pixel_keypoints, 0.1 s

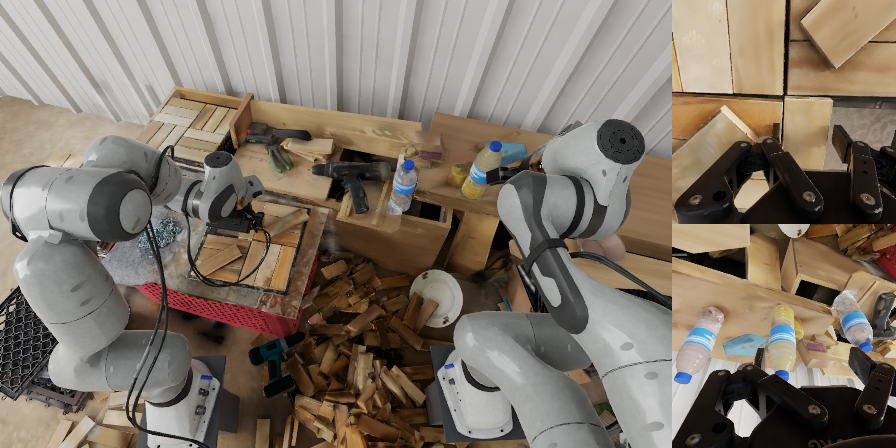R 400 -100 875, 0 5 100, -100 3 0, 87. L -288 12 1249, 1 51 86, -98 -16 11, 57. Camera 1104, -2 -52 -86

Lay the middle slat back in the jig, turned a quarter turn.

R701421500698434500649436500 L401472483397499486423508483
